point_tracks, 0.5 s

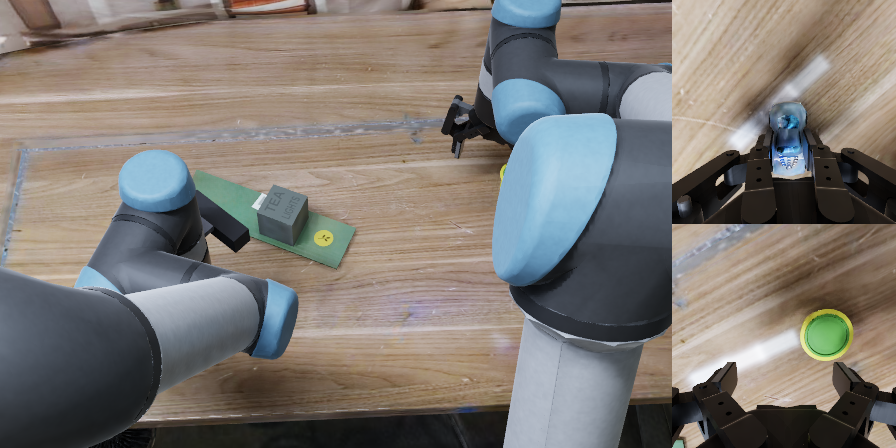R 220 -90 1195, 0 57 82, 92 32 -22, 85. L -190 118 1116, 0 57 82, 75 54 -38, 24. Camera 1009, 0 -57 -82
0: (503.7, 103.4, 1.096)
1: (454.8, 150.0, 1.207)
2: (525.2, 172.5, 1.183)
10: (180.0, 264.7, 1.017)
11: (205.4, 322.0, 1.107)
12: (182.5, 302.7, 1.124)

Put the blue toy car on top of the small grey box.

0: (503.5, 103.2, 1.096)
1: (454.7, 149.7, 1.207)
2: (525.2, 172.3, 1.183)
10: (191.8, 221.7, 0.985)
11: (210.7, 278.4, 1.081)
12: (199.2, 270.1, 1.088)
